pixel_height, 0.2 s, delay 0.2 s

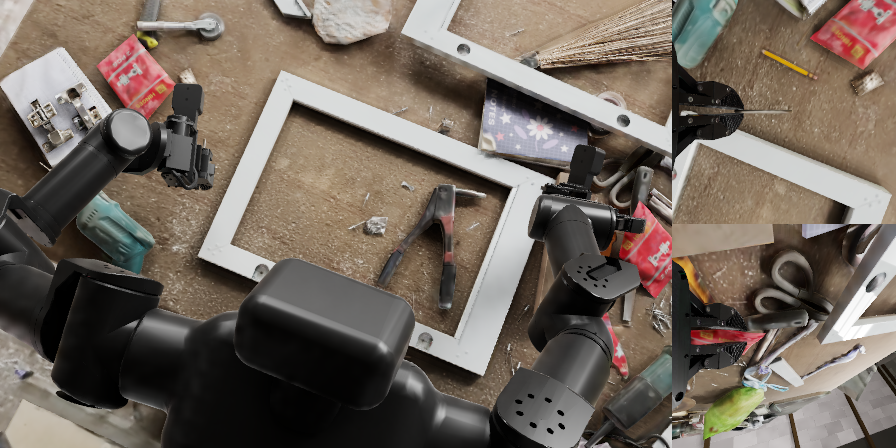R 573 1478 253, 82 57 2, 54 -77 -34, 16. L -259 1455 330, -1 100 -1, 100 0 -6, 5. Camera 1525, 0 99 17, 100 0 0

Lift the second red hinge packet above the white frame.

R634224045500500501484 L264193069500494499495
